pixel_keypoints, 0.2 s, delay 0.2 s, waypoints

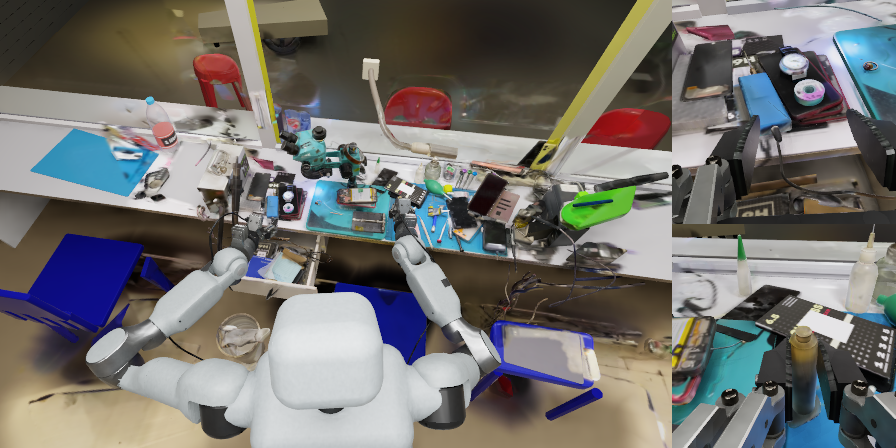R 242 -95 1400, 6 -58 81, 100 4 -5, 18. L -241 -17 1326, 22 -44 87, 97 19 -15, 56. Camera 1215, -2 -54 -84

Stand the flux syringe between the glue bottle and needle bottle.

R569474517562450515568450516 L420516500445496499423490500
